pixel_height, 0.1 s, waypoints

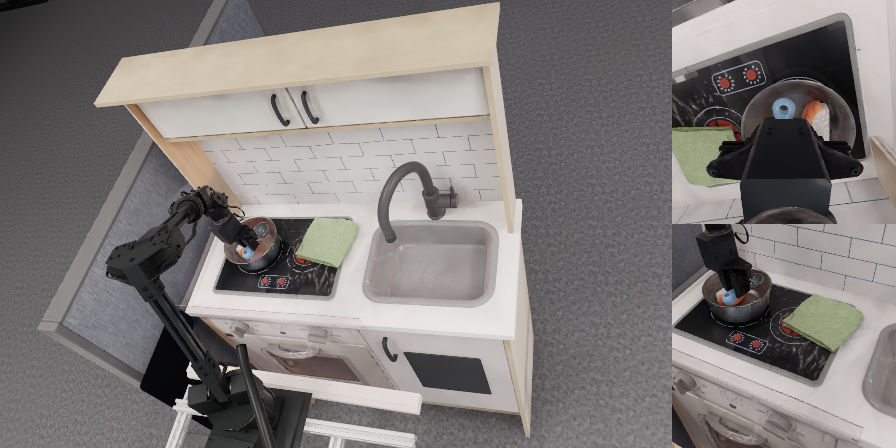R -468 834 651, 9 100 -3, -86 9 51, 18. Camera 896, -26 76 60, 95 32 0

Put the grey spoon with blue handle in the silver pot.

R253247046500502501482
